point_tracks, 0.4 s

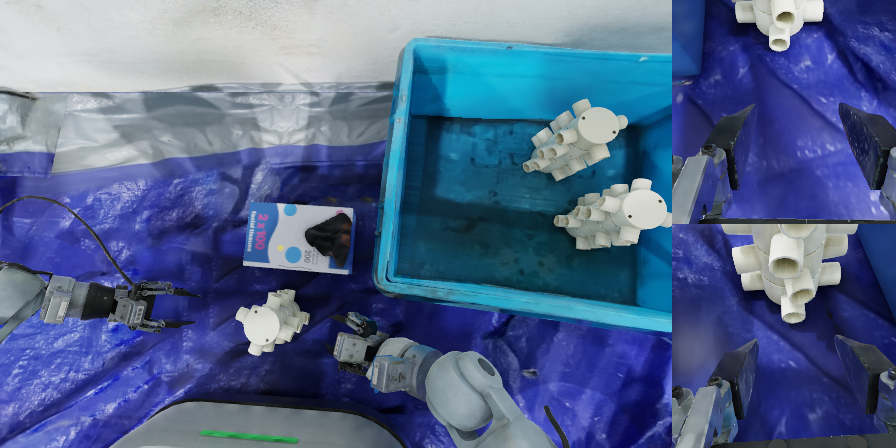R -12 217 695, -63 -4 78, 19 -97 11, 53. L -299 179 718, 80 22 56, -19 98 -11, 53. Camera 791, -11 -13 -99
0: (371.9, 349.4, 0.602)
1: (326.5, 348.7, 0.691)
2: (333.6, 312.4, 0.699)
10: (128.4, 304.1, 0.651)
11: (189.5, 326.5, 0.714)
12: (197.6, 291.7, 0.722)

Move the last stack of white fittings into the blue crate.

0: (365.3, 345.7, 0.615)
1: (321.8, 345.3, 0.704)
2: (328.6, 309.9, 0.712)
10: (128.5, 304.1, 0.651)
11: (189.5, 326.6, 0.714)
12: (197.7, 291.6, 0.722)
